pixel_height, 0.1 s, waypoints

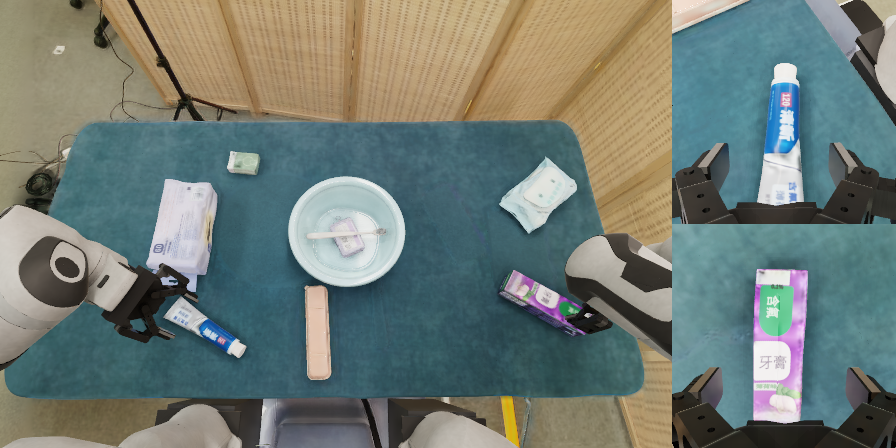R 471 708 123, 0 100 -1, -50 -1 -86, 85. L -306 729 94, 48 84 -26, -46 -1 -89, 68. Camera 839, 0 93 37, 100 0 0

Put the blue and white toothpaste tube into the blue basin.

R576303097501499500499 L181315098500503498501
